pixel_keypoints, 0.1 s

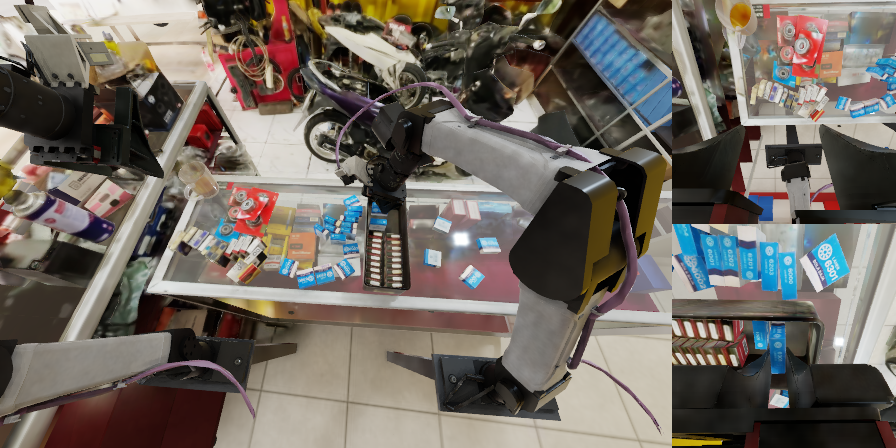R 124 -43 565, -30 48 82, 10 -84 53, 15. L -328 -90 342, 7 1 100, 100 5 -7, 87. Camera 550, -2 -48 -88

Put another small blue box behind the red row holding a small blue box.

R572433566547485547547477536 L177369500327417500264414500
